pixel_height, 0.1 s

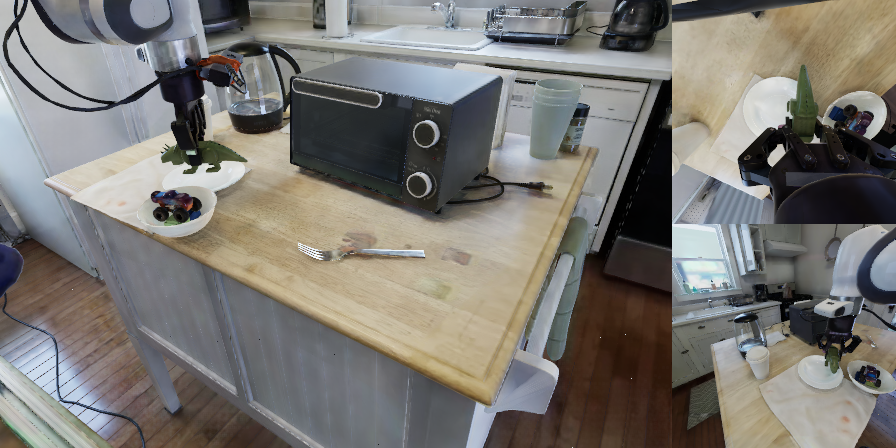R -284 326 760, -1 100 3, 4 3 -100, 43. Camera 412, -2 55 84, 100 4 0

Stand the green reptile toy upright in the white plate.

R198151089496472498461
